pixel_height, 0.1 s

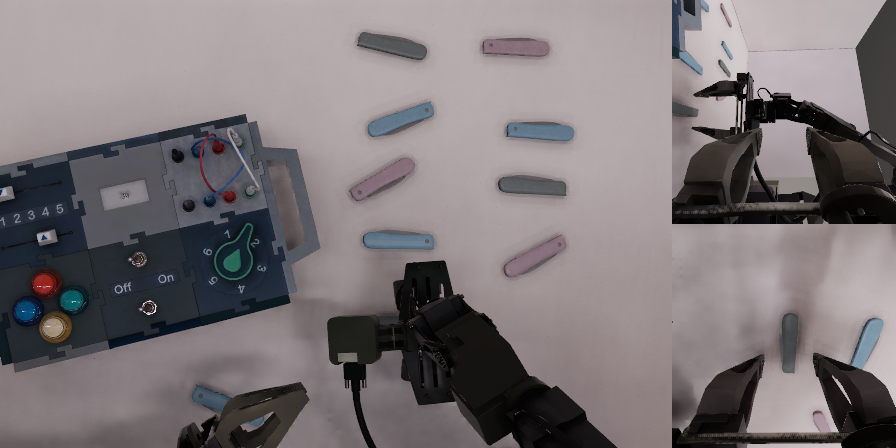R 182 813 -51, 0 100 0, -7 0 100, 61. L 32 643 -106, 84 0 54, 0 -100 0, 45. Camera 844, 11 99 9, 99 -11 0

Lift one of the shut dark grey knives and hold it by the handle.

R411324022500501500499 L293401204500500500499
